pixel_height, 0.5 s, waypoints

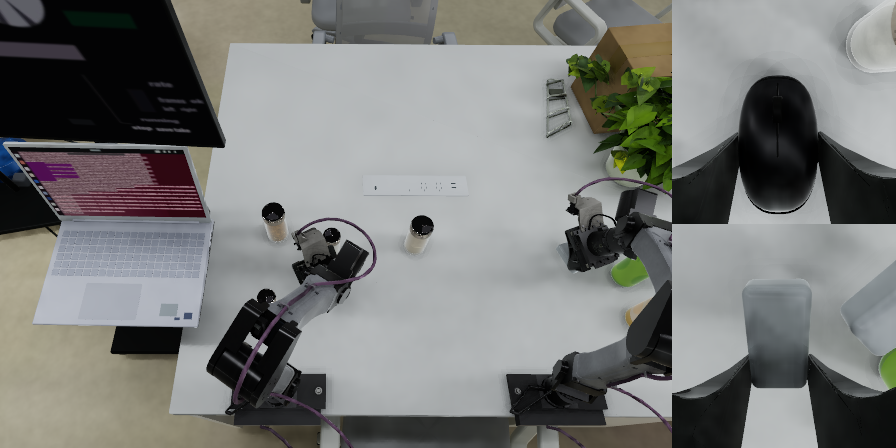R 595 979 412, -12 94 31, 94 0 34, 40. L -33 1027 381, -30 77 56, 88 -1 48, 55. Camera 1064, 1 89 46, 100 -1 0

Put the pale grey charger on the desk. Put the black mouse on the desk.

R578262084500500500460 L317286018498501502523
